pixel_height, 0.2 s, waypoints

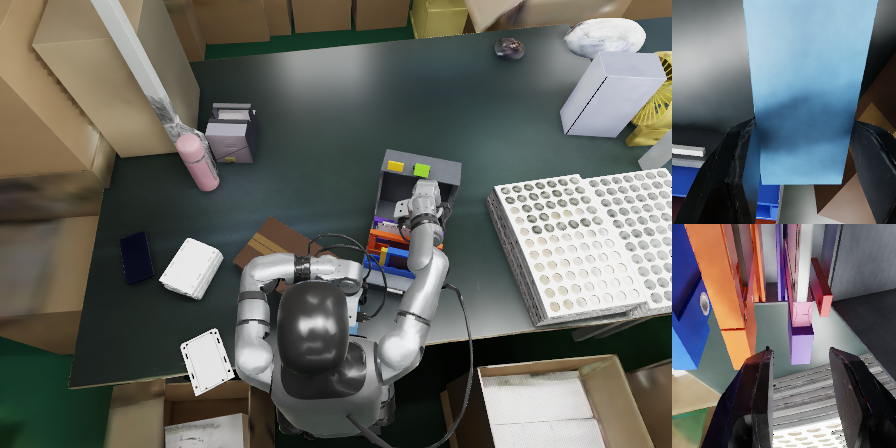R 237 962 504, 27 96 -2, 25 -5 97, 30. L 15 1024 324, 3 100 -4, -99 3 15, 48. Camera 1120, -2 88 47, 100 2 0

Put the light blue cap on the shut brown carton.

R435226166501500502503 L348297114499501497489
